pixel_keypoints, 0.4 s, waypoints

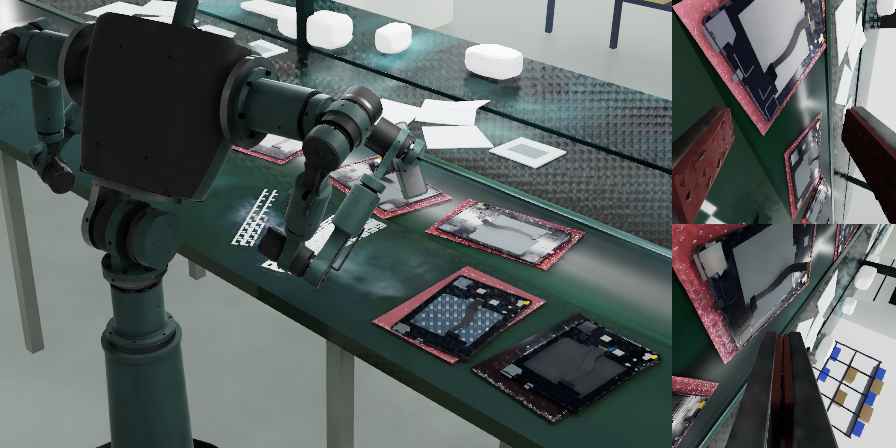R 138 -124 2356, -4 4 100, -30 -95 3, 0. L -289 -285 2675, 74 36 56, 53 -83 -18, 50. Base. Head 0 62. Camera 1126, 0 -88 -47

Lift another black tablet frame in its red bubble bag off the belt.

R579422512572436512574423512 L342295500391306500374346500 B500500500 E500500
